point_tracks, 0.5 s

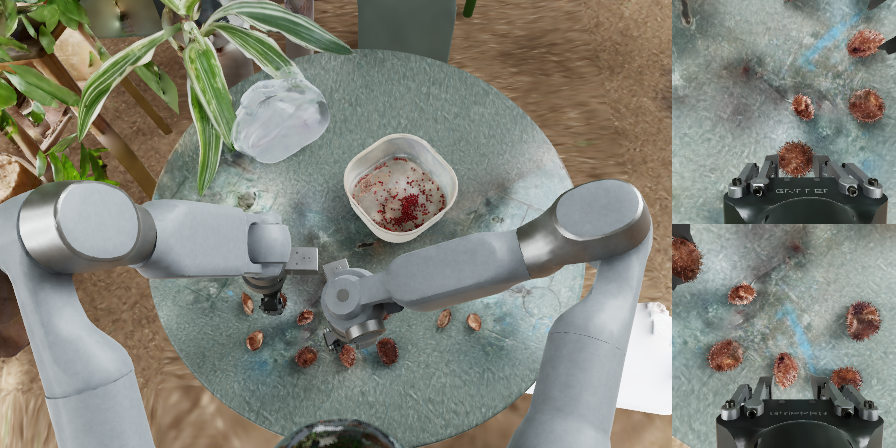R 27 229 1186, 1 40 92, 95 -28 11, 39. L -113 153 1218, 2 41 91, 2 91 -41, 35. Camera 1242, -1 -40 -92
0: (350.7, 330.3, 1.076)
1: (335.2, 350.5, 1.183)
2: (365.0, 341.1, 1.189)
10: (270.6, 283.1, 1.109)
11: (277.5, 316.9, 1.207)
12: (278.0, 289.4, 1.229)

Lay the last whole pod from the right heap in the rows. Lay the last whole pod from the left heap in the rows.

0: (391.5, 323.6, 1.045)
1: (372.3, 347.1, 1.150)
2: (401.9, 334.3, 1.159)
10: (310.2, 284.3, 1.106)
11: (313.7, 309.0, 1.212)
12: (313.6, 299.0, 1.220)
